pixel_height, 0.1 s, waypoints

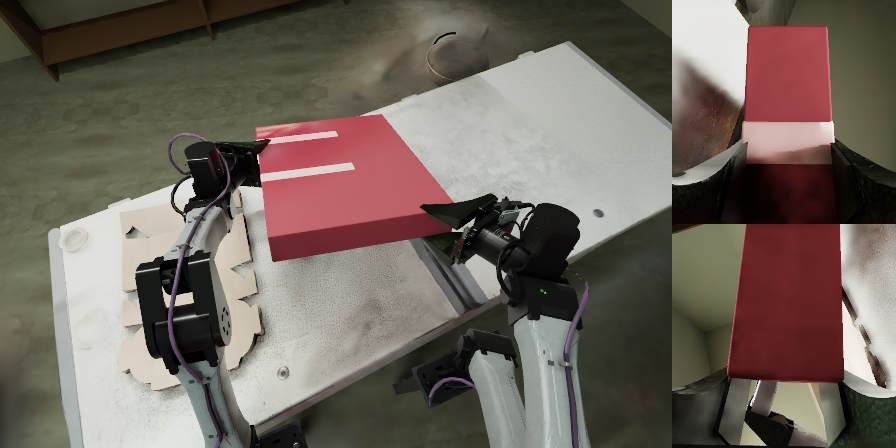R 165 557 299, -63 28 73, 2 94 -34, 53. L -165 660 533, 27 35 90, -3 -93 37, 53. Camera 793, 0 89 46, 100 0 0

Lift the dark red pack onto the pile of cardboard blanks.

R433209253512505495466 L266143165514502500460
